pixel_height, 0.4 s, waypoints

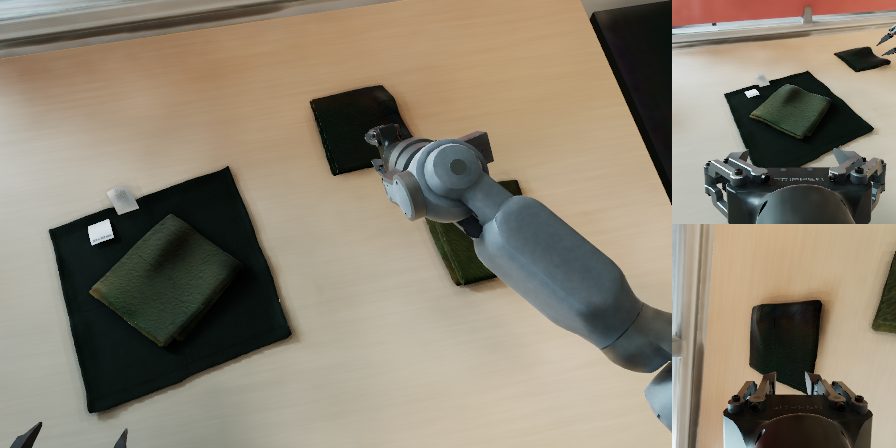R 57 917 564, -24 76 60, 29 65 -70, 35. L -299 837 133, 6 60 80, 100 -1 -7, 102. Camera 1003, 0 90 43, 100 0 0

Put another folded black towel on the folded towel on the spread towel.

R382147058499508500501
